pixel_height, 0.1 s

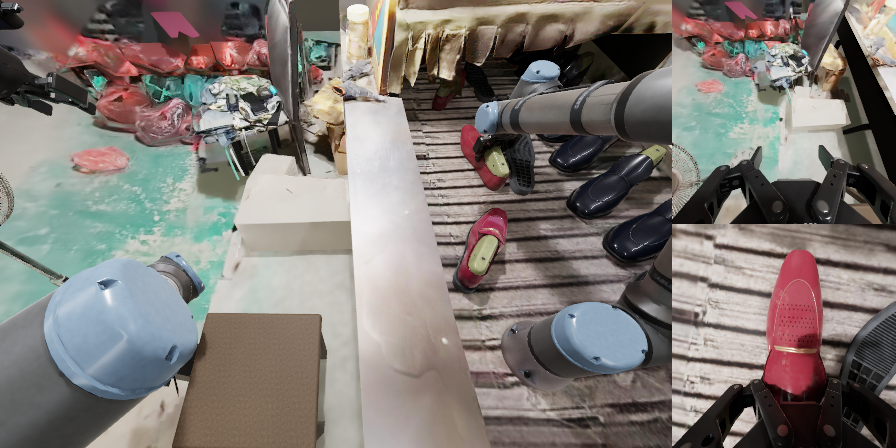R 508 709 737, -2 100 7, 98 0 20, 72. L -534 338 502, 1 88 47, 100 0 -3, 87. Camera 752, -2 83 55, 100 2 0

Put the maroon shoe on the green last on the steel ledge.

R487157045500500500460
